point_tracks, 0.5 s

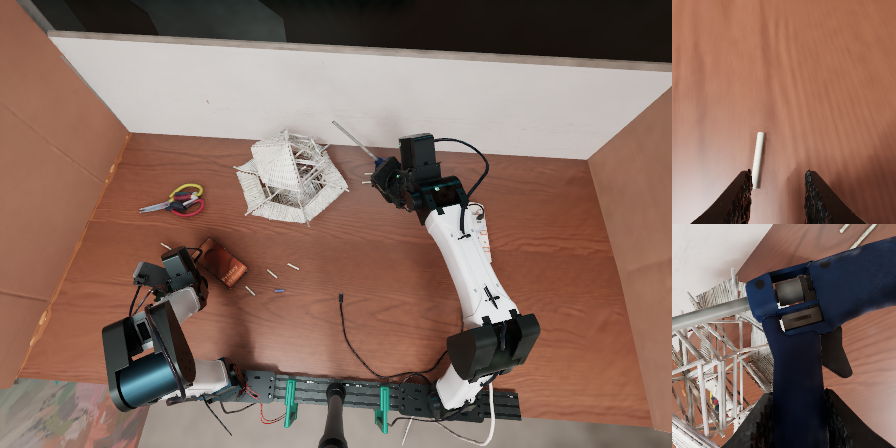R 99 -107 759, -36 -23 90, 64 64 42, 23. L -482 168 872, -79 8 61, 22 -89 39, 23. Camera 914, 0 -40 -92
0: (405.4, 185.3, 0.650)
1: (372.1, 172.9, 0.750)
2: (382.7, 185.6, 0.768)
10: (181.6, 287.3, 0.798)
11: (163.6, 277.9, 0.880)
12: (156.7, 293.2, 0.863)

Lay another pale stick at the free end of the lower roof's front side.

0: (405.4, 185.3, 0.650)
1: (374.9, 176.3, 0.755)
2: (379.9, 182.2, 0.763)
10: (180.1, 291.5, 0.806)
11: (160.8, 284.0, 0.885)
12: (154.6, 299.6, 0.867)
